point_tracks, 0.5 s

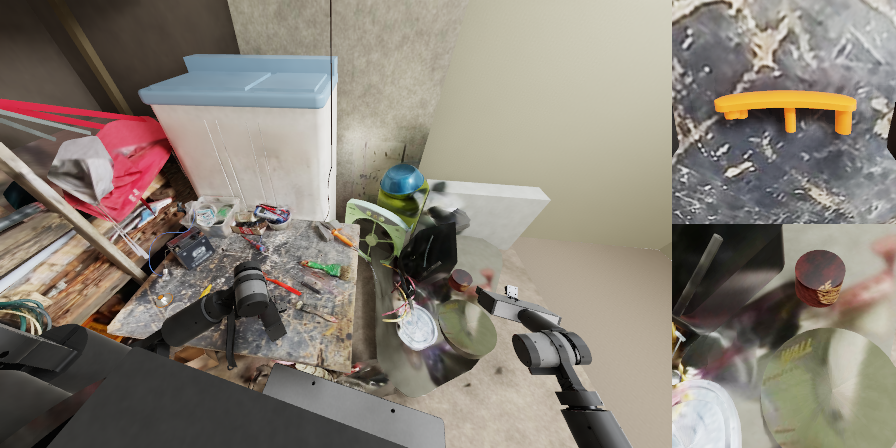R 524 235 724, 19 -3 98, 95 24 -18, 86. L -195 319 695, 0 71 71, 55 59 -59, 70. Base. Head 16 44. Camera 745, 0 -71 -70
0: (516.3, 309.8, 0.606)
1: (476.9, 290.1, 0.733)
2: (511.6, 299.5, 0.714)
10: (266.3, 307.7, 0.611)
11: (280.4, 336.9, 0.669)
12: (269.5, 312.4, 0.722)
base: (0.000, 0.000, 0.000)
head: (0.277, 0.765)

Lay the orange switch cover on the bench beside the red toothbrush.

10: (267.4, 309.9, 0.620)
11: (280.8, 337.8, 0.679)
12: (270.7, 314.8, 0.730)
